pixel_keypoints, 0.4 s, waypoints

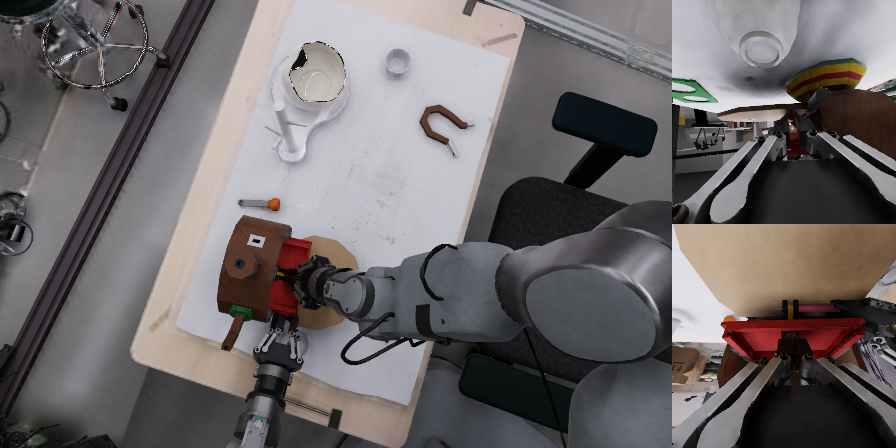R -94 97 932, -57 -3 82, -24 96 -13, 5. L -85 161 951, 19 -79 58, -97 -24 0, 9. Camera 1037, 1 -13 -99

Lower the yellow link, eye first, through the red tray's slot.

R485589500453562501448593499 L440713500451623500462626500
